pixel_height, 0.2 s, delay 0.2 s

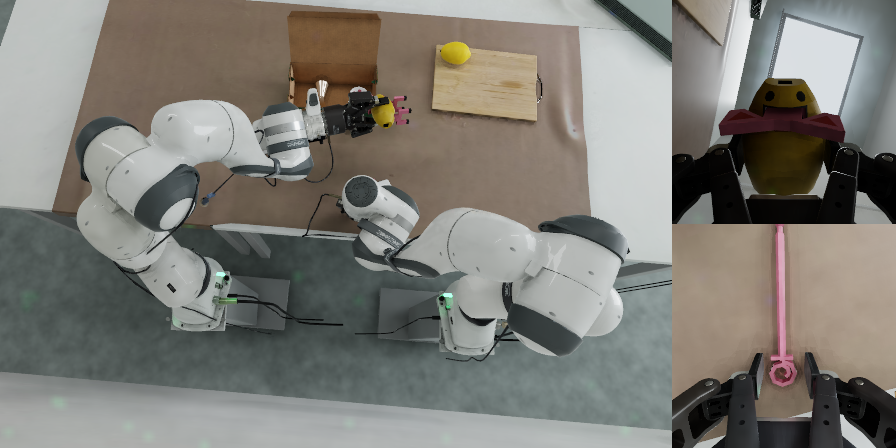R 83 1168 345, 6 99 15, 92 0 -38, 40. L 139 977 576, 98 -1 22, -6 -97 25, 59. Camera 1182, 1 97 26, 100 -1 0

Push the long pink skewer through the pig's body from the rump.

R360214015500500500501 L386110202500500500460
